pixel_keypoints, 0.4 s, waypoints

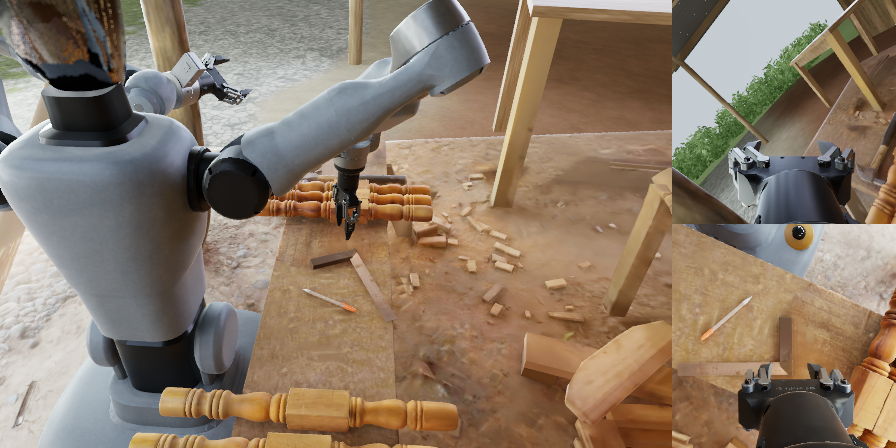R 19 13 1143, -6 80 60, -34 -58 74, 56. L -238 -369 1163, 44 -39 81, 61 79 5, 90. Camera 781, 0 -81 -59

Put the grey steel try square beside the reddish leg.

R511448498512523499502499495 L373295506418314507390258508
